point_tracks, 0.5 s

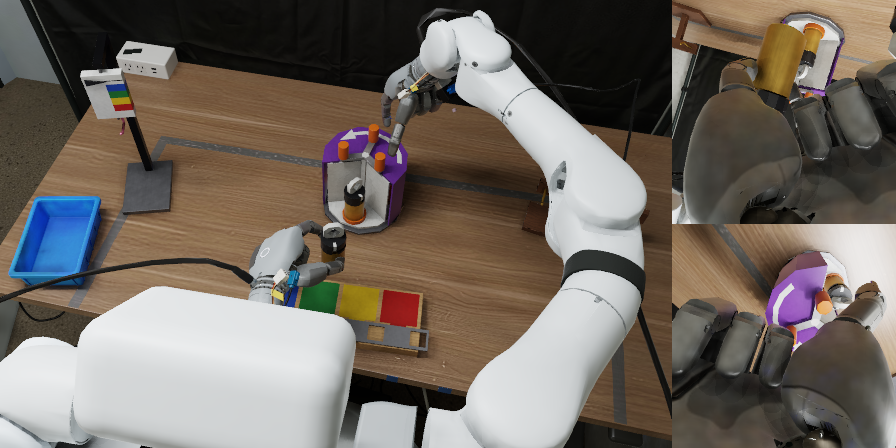R 116 -160 1169, -6 80 59, 0 59 -81, 94, tips -35 -103 244, -33 -217 244, -3 -139 141, 17 -141 135, 35 -148 125. L -7 48 1079, 61 13 78, -49 -72 49, 37, tips -62 142 224, -62 192 226, -30 149 127, -9 151 124, 10 157 116. Camera 1093, 0 -58 -81
0: (406.7, 76.6, 1.098)
1: (396.1, 123.3, 1.214)
2: (400.7, 153.0, 1.123)
3: (-0.035, -0.103, 0.244)
4: (-0.033, -0.217, 0.244)
5: (-0.003, -0.139, 0.141)
6: (0.017, -0.141, 0.135)
7: (0.035, -0.148, 0.125)
10: (285.0, 245.1, 0.985)
11: (323.9, 240.0, 1.093)
12: (340.2, 264.7, 1.065)
13: (-0.062, 0.142, 0.224)
14: (-0.062, 0.192, 0.226)
15: (-0.030, 0.149, 0.127)
16: (-0.009, 0.151, 0.124)
17: (0.010, 0.157, 0.116)

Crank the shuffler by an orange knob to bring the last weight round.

0: (406.3, 77.6, 1.099)
1: (395.6, 124.3, 1.216)
2: (400.3, 154.1, 1.123)
10: (320.7, 264.6, 0.987)
11: (362.0, 266.5, 1.085)
12: (368.0, 275.2, 1.075)
14: (-0.062, 0.193, 0.226)
